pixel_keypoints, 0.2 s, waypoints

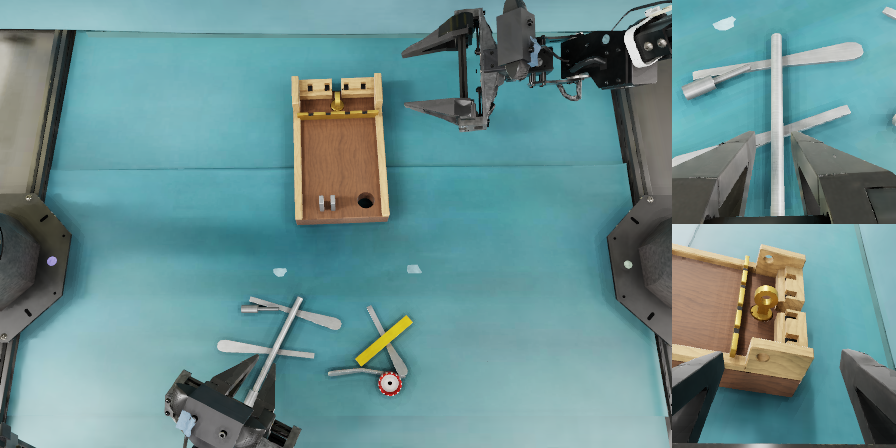R 104 -199 683, -96 4 27, -3 -100 2, 60. L -92 179 620, 35 -55 76, 91 41 -12, 18. Camera 685, 0 -28 -96

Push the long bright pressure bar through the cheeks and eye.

R658278556573330519569259545 L374842501438722500415704500
